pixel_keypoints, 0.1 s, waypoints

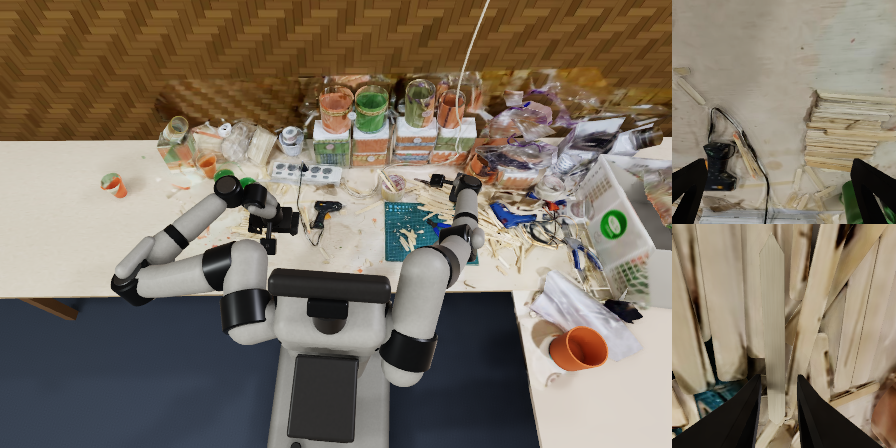R 426 -92 1398, 10 27 96, 35 -91 22, 23. L -170 22 1154, 1 46 89, -100 -4 3, 89. Camera 1207, 0 -47 -88

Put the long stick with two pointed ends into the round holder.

R627443502618467503621455501 L436482499
